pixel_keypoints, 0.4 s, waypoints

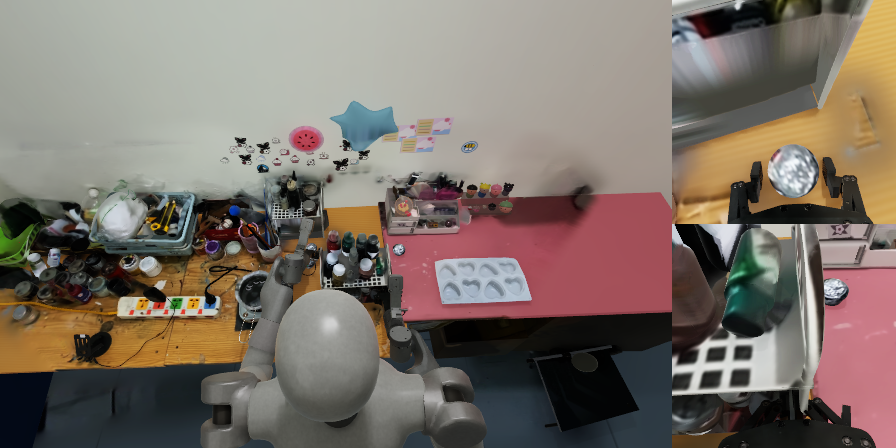R 167 219 1189, -3 -44 90, 100 -6 1, 3. L -98 100 1350, 15 -18 97, 98 15 -12, 58. Camera 1191, -3 -56 -83

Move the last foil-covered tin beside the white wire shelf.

R555629504547594503550594503 L464549456484538459460532460
